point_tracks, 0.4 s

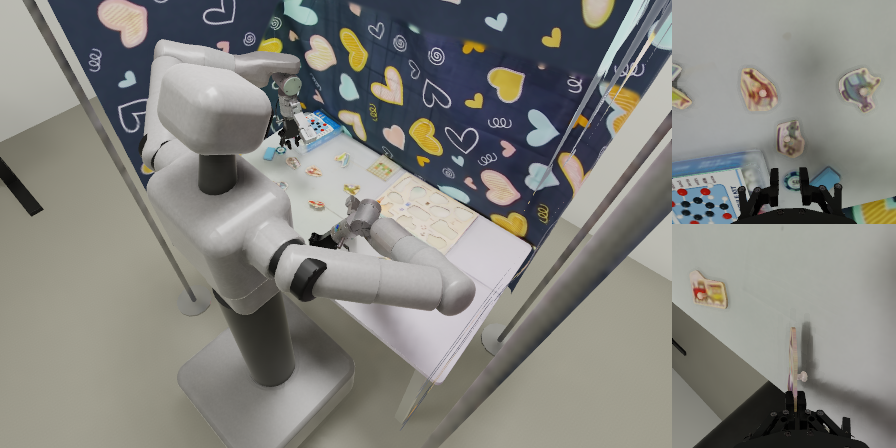R -68 81 1283, -57 38 73, 75 60 27, 3. L -147 -275 1487, 0 59 81, -85 42 -31, 21. Camera 1118, 0 -60 -80
0: (336.0, 236.9, 1.196)
1: (309.9, 249.2, 1.280)
2: (315.9, 253.8, 1.286)
10: (290.0, 115.7, 1.390)
11: (287.7, 145.7, 1.480)
12: (298.4, 141.4, 1.493)

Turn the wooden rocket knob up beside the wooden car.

0: (336.0, 235.7, 1.191)
1: (310.2, 248.5, 1.276)
2: (315.4, 252.4, 1.282)
10: (289.7, 113.0, 1.382)
11: (287.4, 143.5, 1.473)
12: (298.3, 138.9, 1.485)
